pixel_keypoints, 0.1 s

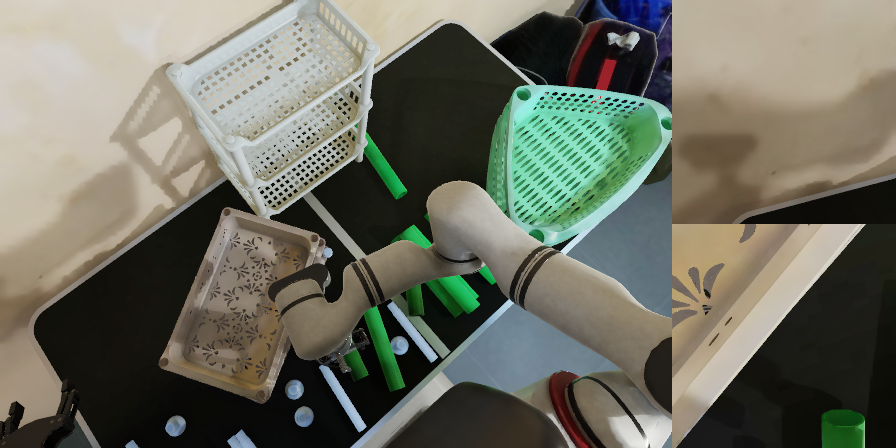R 21 233 825, 17 39 91, 90 -44 2, 48. L -403 244 613, -34 -51 79, 91 -38 15, 63. Camera 908, 0 -33 -95

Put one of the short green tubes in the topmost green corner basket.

R501677518498702516528680515
